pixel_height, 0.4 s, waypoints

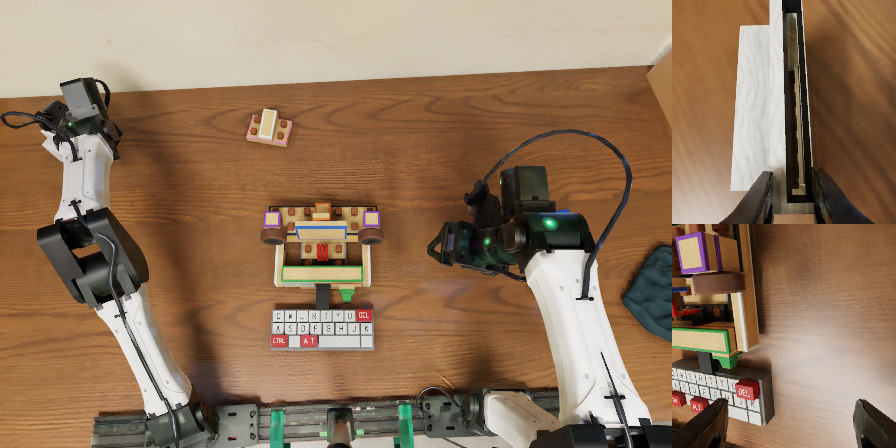R 180 729 223, -41 89 19, 90 43 -8, 59. L -541 821 486, -62 72 29, 45 2 89, 20. Camera 911, -1 94 35, 100 1 0

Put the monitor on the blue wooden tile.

R448253181500500500501 L066126162511513506480
